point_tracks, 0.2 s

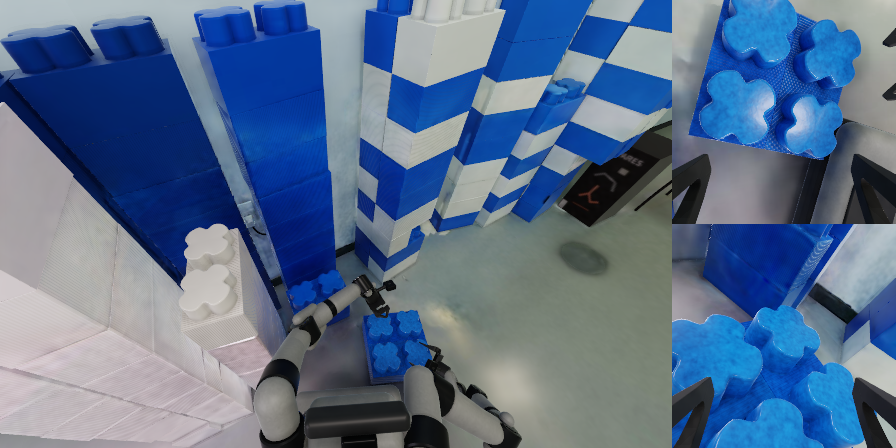R 348 558 1136, -69 -28 66, 49 -86 15, 90. L 197 371 1165, 47 68 56, 33 45 -83, 90. Camera 1546, -3 -67 -75
0: (443.9, 371.9, 1.056)
1: (411.2, 365.8, 1.127)
2: (422.5, 341.9, 1.144)
10: (369.9, 293.6, 1.097)
11: (386.8, 317.5, 1.119)
12: (375.1, 299.6, 1.210)

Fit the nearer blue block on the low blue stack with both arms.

0: (446.4, 375.0, 1.059)
1: (414.4, 367.5, 1.138)
2: (426.7, 344.5, 1.154)
10: (368.0, 301.0, 1.116)
11: (387.0, 323.4, 1.132)
12: (374.4, 307.0, 1.225)
